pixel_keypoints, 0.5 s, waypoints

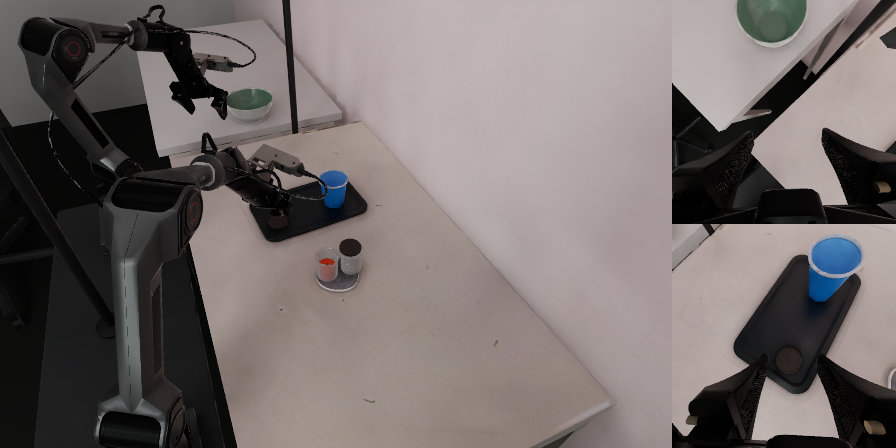R -135 -42 962, 30 27 92, 83 39 -39, 61. L -342 -300 1131, 9 49 87, 95 21 -22, 94. Camera 702, 0 -73 -69

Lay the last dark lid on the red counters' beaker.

R417478550428490545456512543 L354278500392337499352326501
